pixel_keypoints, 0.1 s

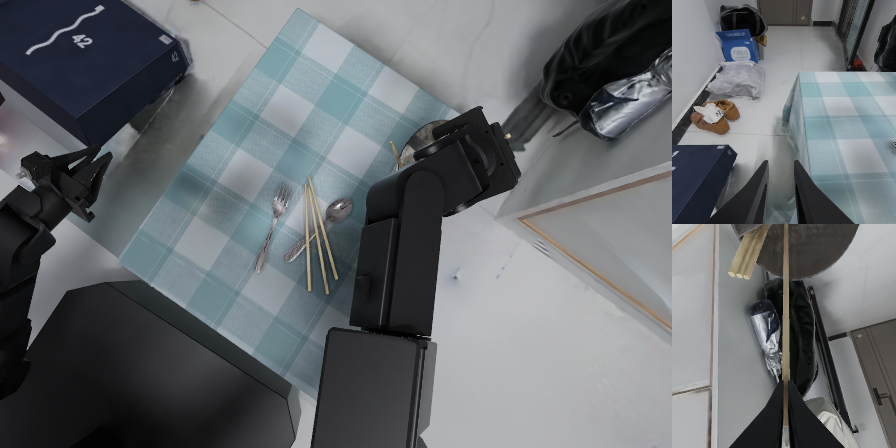R 209 -108 651, 56 -35 75, -45 -89 -7, 3. L -364 -106 774, 51 -74 43, 84 55 -5, 19. Camera 936, 0 -9 -100

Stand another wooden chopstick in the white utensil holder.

R605415587640389578635373578 L207482500277409500255386500
